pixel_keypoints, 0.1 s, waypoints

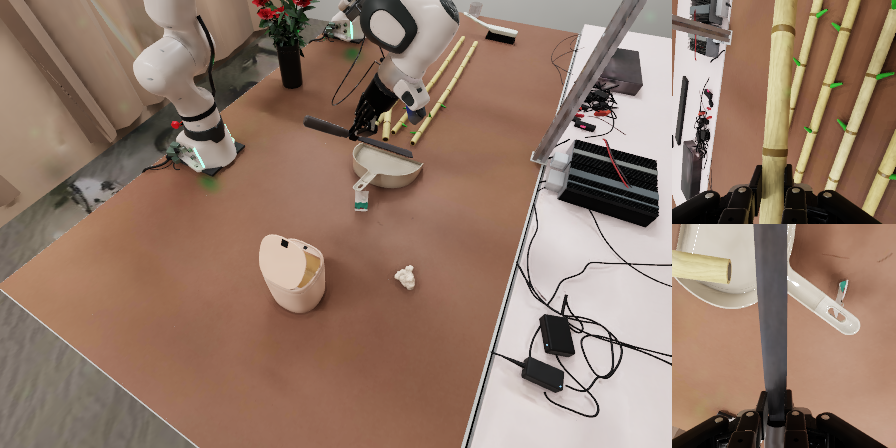R 47 -238 872, -44 47 76, 4 86 -51, 17. L 207 -674 1177, 69 60 40, -67 34 66, 21. Camera 770, -3 -61 -79

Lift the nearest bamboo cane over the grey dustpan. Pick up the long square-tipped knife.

R564308449535359448536367457 L536174499555221494560214505
